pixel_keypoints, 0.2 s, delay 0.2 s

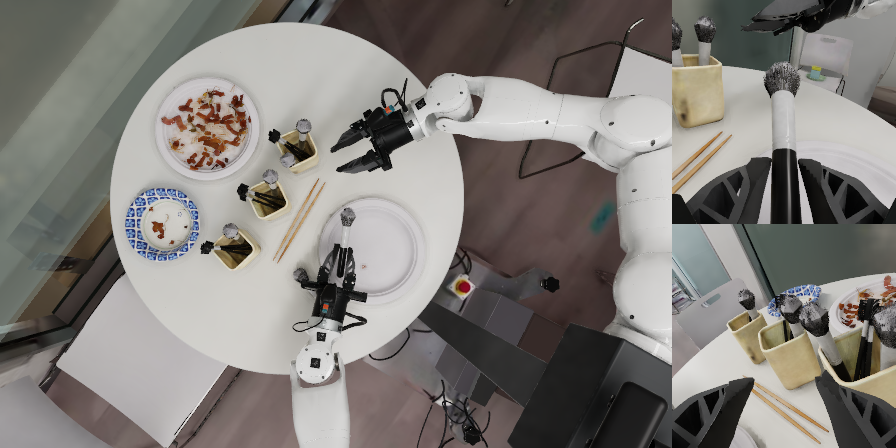R 4 -141 945, -87 39 32, -23 -87 43, 41. L 17 60 1002, 20 -91 36, 98 17 -12, 17. Camera 1112, 0 -6 -100

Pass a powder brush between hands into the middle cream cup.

R548374481506442471497409487 L495613498501532477493532478
